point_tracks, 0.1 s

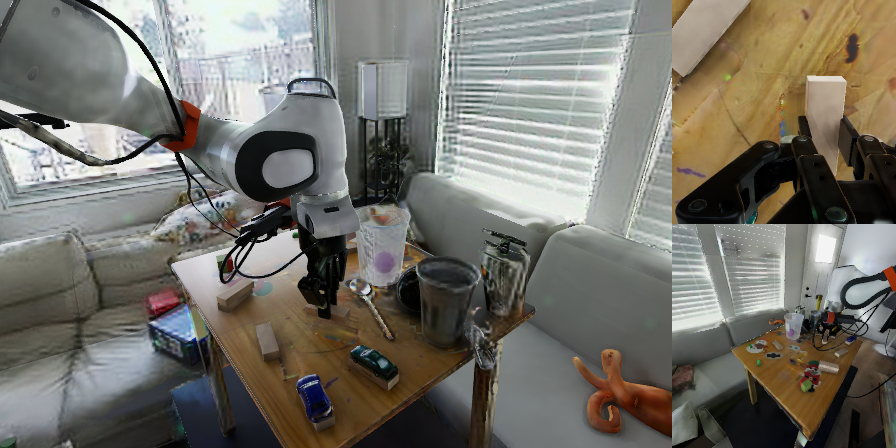R -14 142 638, 5 92 39, 42 -38 82, 25. Camera 416, -4 -92 -39
0: (323.2, 244.2, 0.591)
1: (321.8, 314.6, 0.620)
2: (333.3, 299.9, 0.657)

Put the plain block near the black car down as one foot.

0: (318.8, 231.0, 0.592)
1: (320.9, 298.7, 0.629)
2: (323.7, 292.1, 0.647)
